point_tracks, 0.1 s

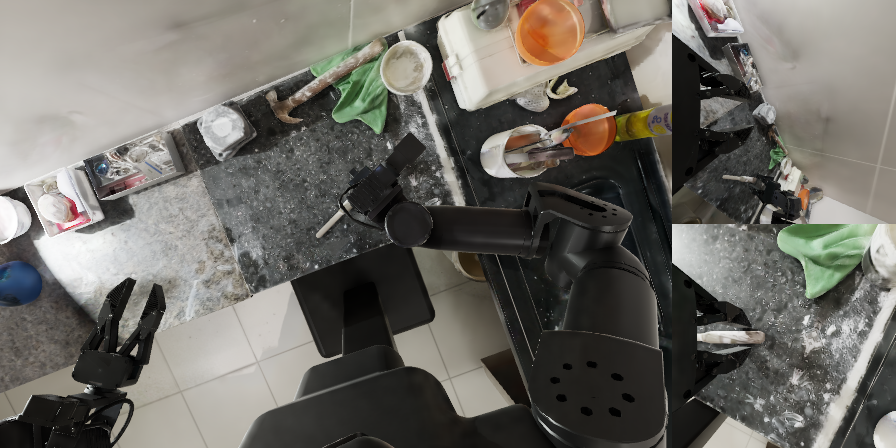R 74 -91 860, 2 -10 99, 71 70 5, 36. L -343 112 613, 20 -91 36, 98 21 -1, 43. Camera 880, -3 10 -99
0: (369.2, 187.4, 0.740)
1: (357.7, 179.7, 0.858)
2: (373.7, 195.4, 0.861)
10: (113.9, 358.4, 0.571)
11: (160.3, 291.2, 0.613)
12: (125.6, 283.5, 0.614)

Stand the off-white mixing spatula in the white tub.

0: (368.6, 187.7, 0.743)
1: (357.4, 180.2, 0.861)
2: (373.0, 195.6, 0.864)
10: (114.0, 358.4, 0.571)
11: (160.5, 291.1, 0.613)
12: (125.7, 283.5, 0.614)
